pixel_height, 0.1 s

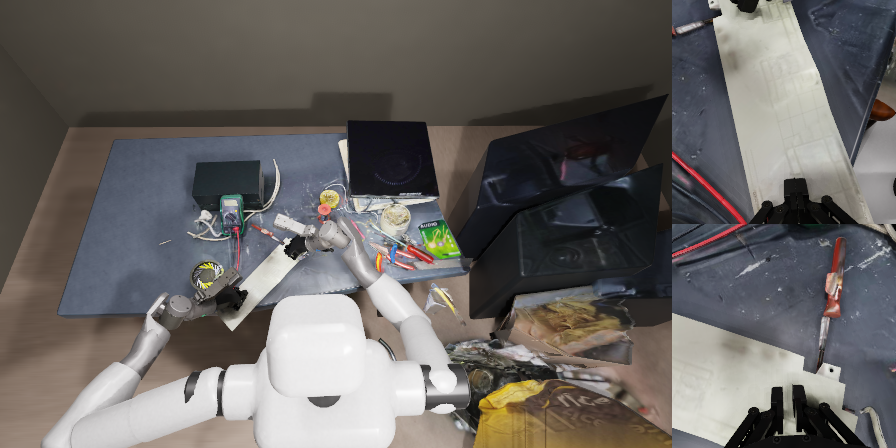R -137 1173 556, -62 76 19, 29 0 96, 8. L -260 1180 404, 55 70 46, 64 0 -77, 0. Camera 1211, 2 87 49, 100 -2 0

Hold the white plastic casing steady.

R292245070501517503510
